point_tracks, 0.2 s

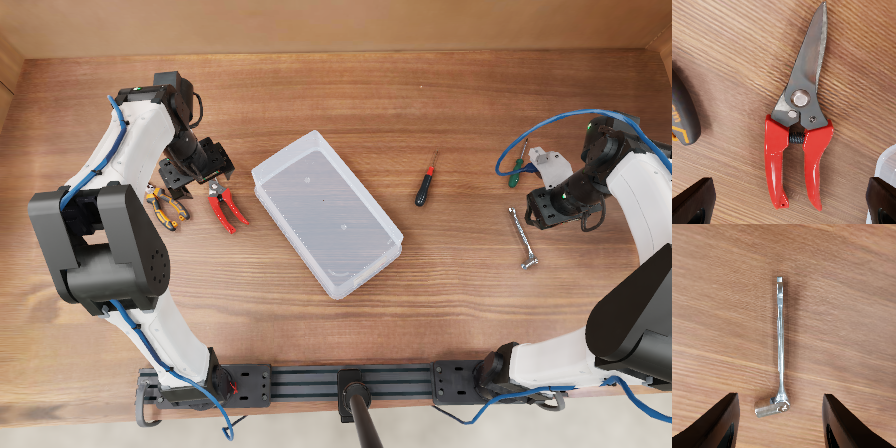R 388 -15 733, 1 28 96, 96 -25 7, 42. L -257 -79 772, 0 35 94, 85 -50 18, 77. Camera 788, 0 -31 -95
0: (578.0, 193.5, 0.618)
1: (525.2, 220.4, 0.731)
2: (555.5, 212.2, 0.735)
10: (185.4, 153.0, 0.659)
11: (229.3, 172.8, 0.781)
12: (185.1, 196.0, 0.763)

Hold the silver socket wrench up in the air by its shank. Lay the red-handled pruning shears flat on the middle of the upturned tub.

0: (567.2, 201.2, 0.656)
1: (518.2, 227.8, 0.767)
2: (546.3, 219.5, 0.773)
10: (194.2, 168.8, 0.671)
11: (236.4, 184.1, 0.793)
12: (193.2, 207.8, 0.776)
